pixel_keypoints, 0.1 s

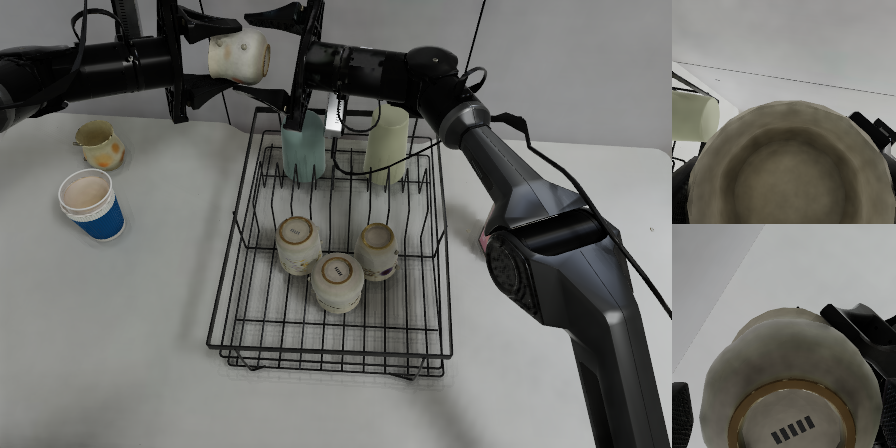R -107 -209 628, -97 -19 17, -18 98 4, 80. L -134 -215 633, 85 -28 44, 14 -69 -71, 64. Camera 686, 0 -55 -84

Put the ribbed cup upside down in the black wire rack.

R508271500420206501410296500 L296265500394205507394284493
